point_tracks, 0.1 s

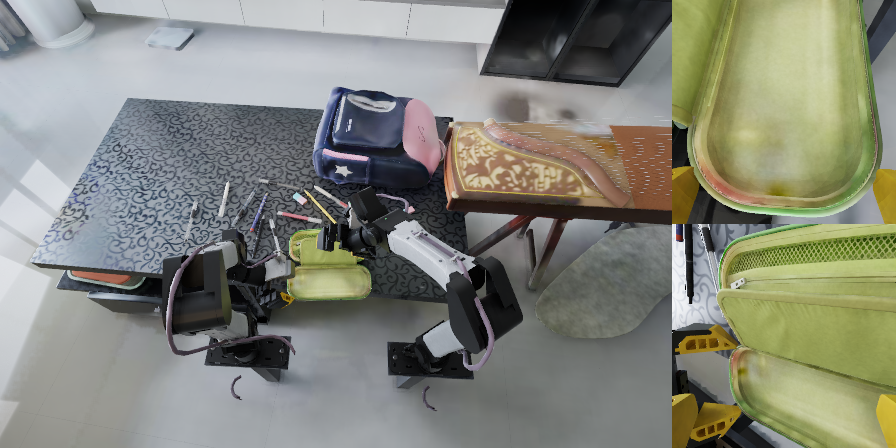R 7 64 924, -53 28 80, 84 23 49, 94. L -127 160 962, 76 29 58, 8 84 -53, 86. Camera 936, -1 -52 -86
0: (366.0, 236.9, 0.828)
1: (319.8, 244.0, 0.896)
2: (356.2, 252.5, 0.952)
10: (250.1, 273.1, 0.893)
11: (289.9, 300.8, 0.934)
12: (289.4, 264.8, 0.990)

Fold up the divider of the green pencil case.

0: (366.0, 236.9, 0.829)
1: (326.8, 245.7, 0.907)
2: (349.8, 251.0, 0.942)
10: (250.1, 273.2, 0.893)
11: (289.9, 302.3, 0.931)
12: (289.4, 263.7, 0.992)
